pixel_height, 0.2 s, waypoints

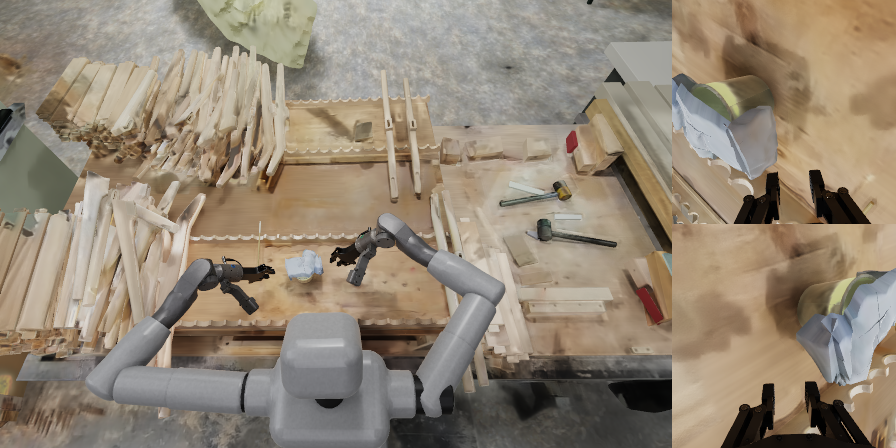R -19 1126 535, -62 78 0, -78 -61 15, 25. L -251 1124 488, 56 76 32, -73 64 -25, 25. Camera 1207, -1 85 52, 100 2 0

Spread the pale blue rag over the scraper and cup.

R338259096501500500501 L266273097501500500501
